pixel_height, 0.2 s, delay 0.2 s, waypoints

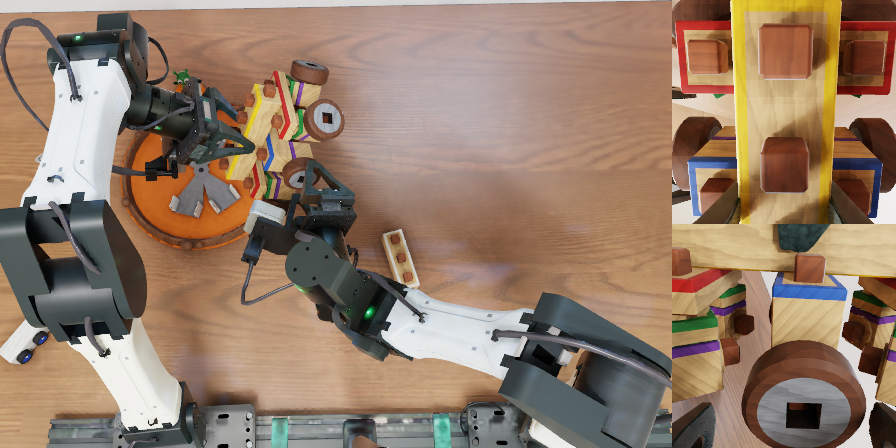R -44 708 297, -25 23 94, 35 -89 31, 70. L -129 691 360, 77 64 4, -23 22 95, 31. Camera 887, 0 95 32, 100 0 0

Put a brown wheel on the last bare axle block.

R357159199482515506501 L242136197500499500469
